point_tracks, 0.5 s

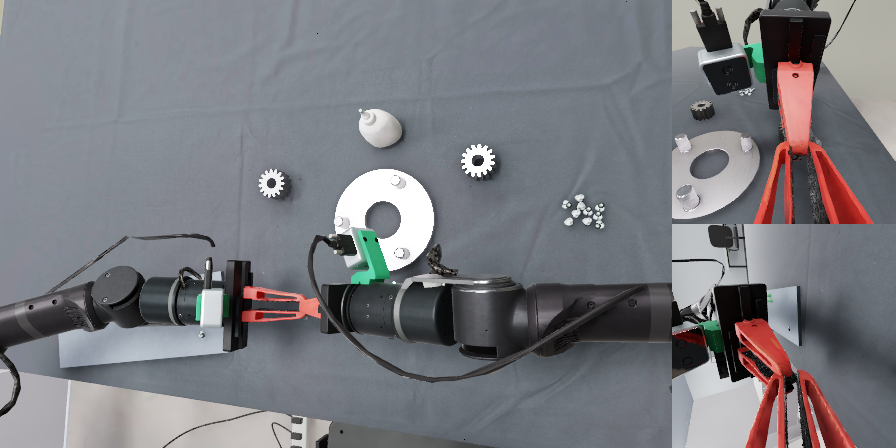R -30 100 644, -73 4 68, 68 7 73, 8. L -47 99 653, 97 1 -23, -3 100 -8, 10. Camera 703, -36 -8 -93
0: (391.7, 316.0, 0.562)
1: (302.3, 308.5, 0.633)
2: (319.1, 307.5, 0.654)
10: (205.5, 301.5, 0.680)
11: (296.5, 318.7, 0.652)
12: (297.5, 293.5, 0.654)

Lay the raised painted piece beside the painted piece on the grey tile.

0: (391.9, 315.0, 0.561)
1: (299.4, 307.6, 0.629)
2: (322.3, 306.2, 0.657)
10: (205.5, 300.9, 0.680)
11: (296.8, 313.5, 0.652)
12: (297.4, 296.8, 0.654)
